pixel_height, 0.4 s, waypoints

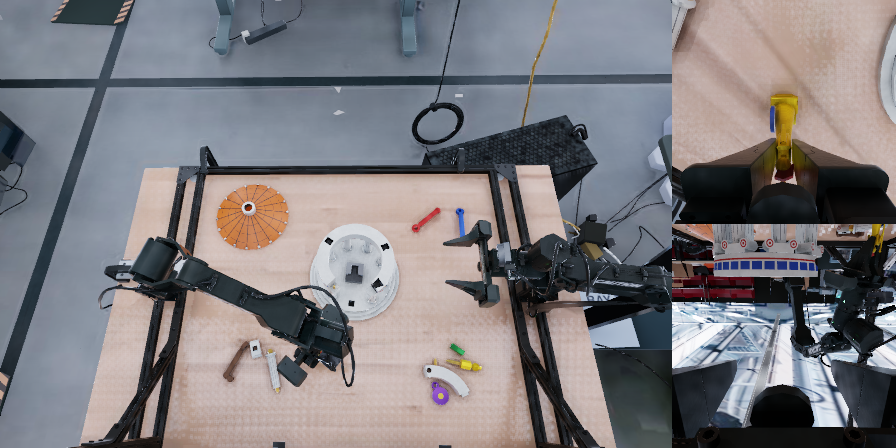R 224 831 276, -100 -1 4, -4 1 -100, 80. L -58 969 108, 19 97 -16, 63 0 78, 13. Camera 1040, -2 91 41, 100 2 0

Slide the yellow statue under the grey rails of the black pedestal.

L323344112501499500487
